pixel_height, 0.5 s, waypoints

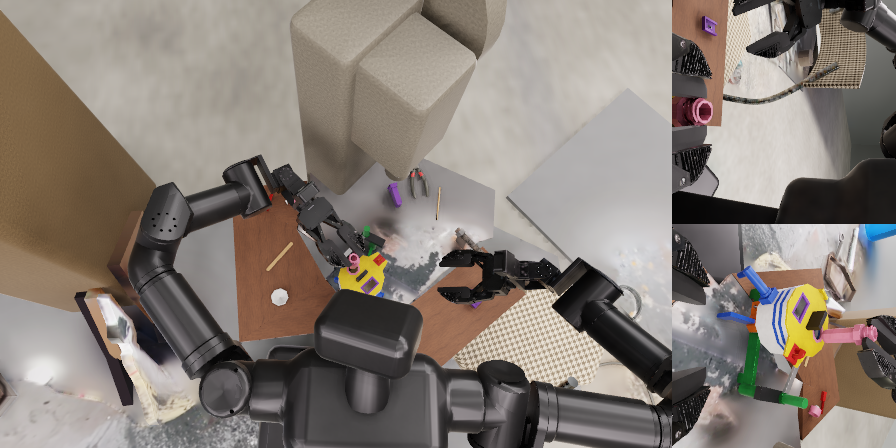R 272 1121 245, -81 57 11, 14 0 99, 55. L 48 1053 277, 66 28 -69, -73 1 -69, 24. Camera 1302, 1 95 32, 100 -1 0

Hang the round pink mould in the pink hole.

R441277181500500500501 L353259243496500499476
